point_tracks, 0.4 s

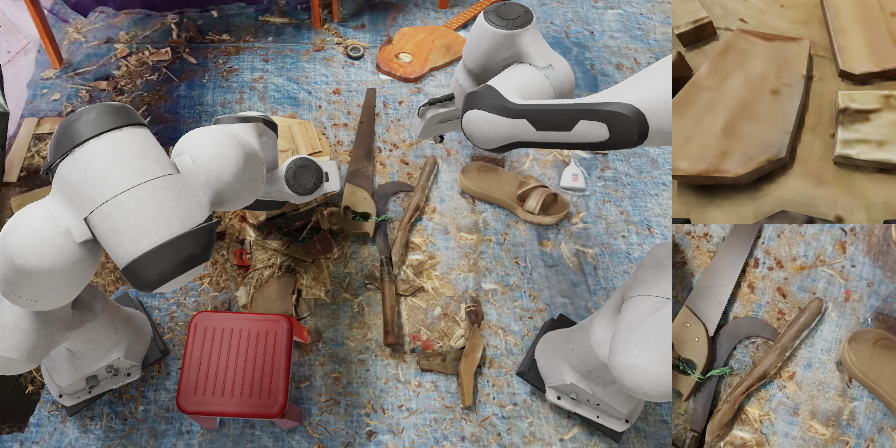R 235 -177 974, -3 43 90, 95 -27 16, 69. L -96 -89 1167, -14 -2 99, 97 -18 14, 74. Camera 1115, 1 -45 -90
0: (476.0, 90.8, 0.866)
1: (437.2, 137.9, 0.967)
2: (479.2, 126.6, 0.982)
10: (297.7, 182.3, 1.049)
11: (314.2, 182.1, 1.174)
12: (274.1, 189.0, 1.161)

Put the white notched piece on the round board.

0: (476.1, 90.8, 0.866)
1: (437.0, 137.9, 0.967)
2: (479.4, 126.6, 0.982)
10: (294.8, 175.0, 1.015)
11: (312.0, 175.8, 1.140)
12: (271.0, 183.0, 1.127)
